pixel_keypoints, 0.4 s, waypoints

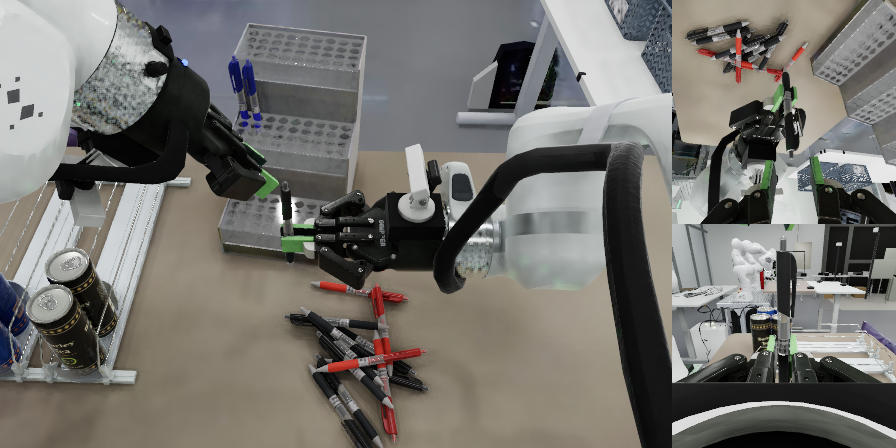R -51 15 664, -100 -1 -2, 0 -76 65, 10. L -75 -49 571, 50 35 80, -44 -69 57, 33. Camera 719, 2 -65 -76

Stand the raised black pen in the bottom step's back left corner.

R558519499456527504456507494 L367368562435421553456476551
